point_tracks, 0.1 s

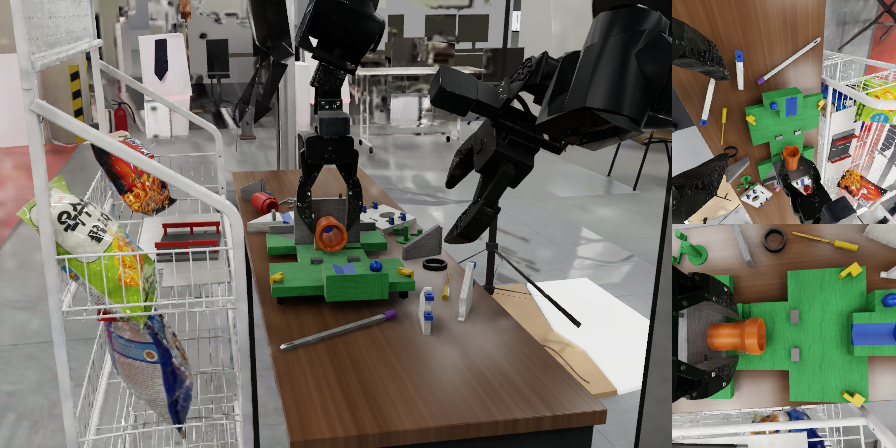R -11 9 1240, 0 98 22, -99 2 -10, 56. L 146 -7 984, -42 60 69, 10 -72 69, 92. Camera 438, 0 -96 -29
0: (329.2, 159.7, 1.213)
1: (351.5, 228.7, 1.244)
2: (307.3, 229.8, 1.236)
10: (493.2, 161.2, 0.902)
11: (443.2, 190.7, 1.023)
12: (443.2, 249.4, 0.946)

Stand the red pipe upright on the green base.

0: (329.4, 155.3, 1.211)
1: (351.8, 224.5, 1.241)
2: (307.4, 225.6, 1.234)
10: (493.1, 161.1, 0.902)
11: (443.1, 190.6, 1.023)
12: (443.1, 249.3, 0.946)
